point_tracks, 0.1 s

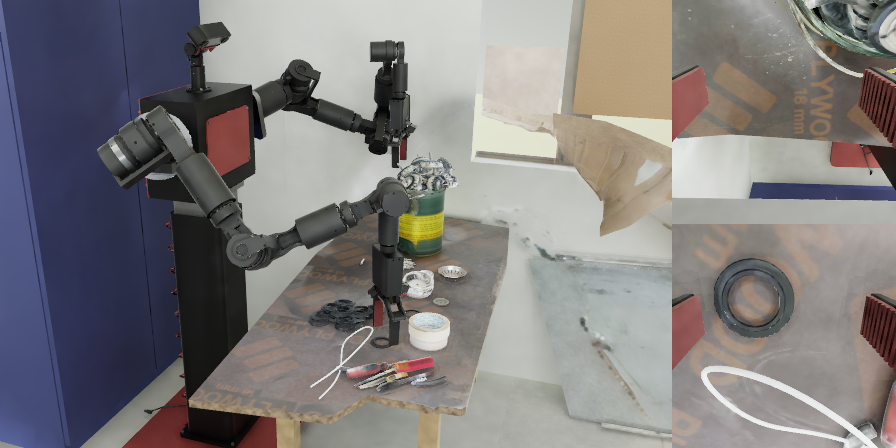R 117 263 1666, 0 94 34, 32 33 -89, 86. L 204 -194 2284, 2 94 35, -34 34 -88, 86. Camera 849, 0 -94 -34
0: (386.8, 289.3, 1.625)
1: (377.2, 325.4, 1.713)
2: (394.3, 346.2, 1.619)
10: (399.7, 127.6, 2.242)
11: (394.9, 168.5, 2.238)
12: (403.4, 159.9, 2.330)

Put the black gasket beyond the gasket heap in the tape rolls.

0: (386.2, 290.4, 1.627)
1: (376.9, 326.5, 1.715)
2: (393.7, 347.3, 1.621)
